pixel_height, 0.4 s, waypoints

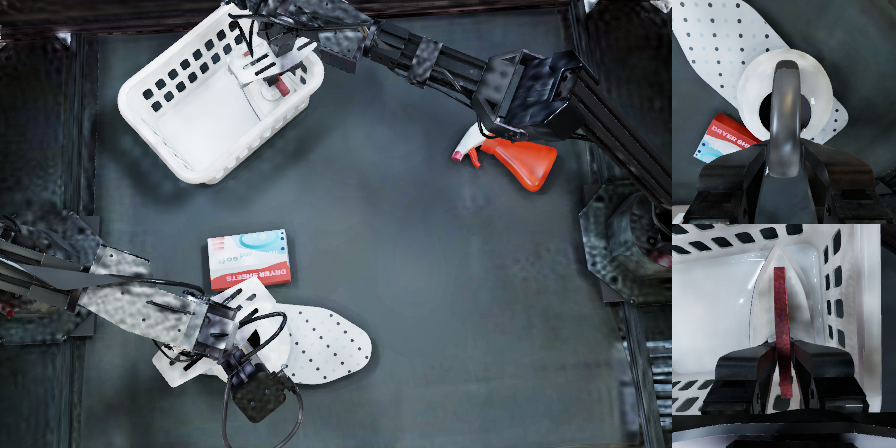R -110 845 447, -25 96 12, 80 14 59, 8. L -148 794 52, 0 100 1, -76 1 -64, 18. Camera 927, -1 97 24, 100 1 0

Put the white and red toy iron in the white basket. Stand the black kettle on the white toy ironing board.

R272075079500500499492 L229331133500500500482
